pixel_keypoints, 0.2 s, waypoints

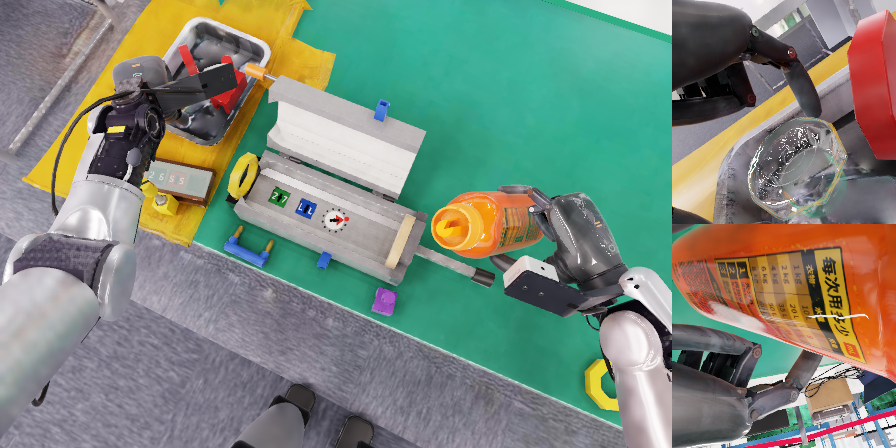R 230 1 589, -67 -16 72, 10 -99 -13, 78, tips 45 95 141, 58 157 152, 32 95 72, 10 104 72, -13 111 70. L -305 -241 812, -7 14 99, 41 91 -10, 68, tips 47 -104 136, 47 -152 153, 18 -97 70, -3 -104 71, -18 -108 68. Camera 759, 0 -28 -96

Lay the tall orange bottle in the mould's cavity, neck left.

R778519475670560456673467479t500499500i500499500 L307246437341332448323262446i500500500r500500500
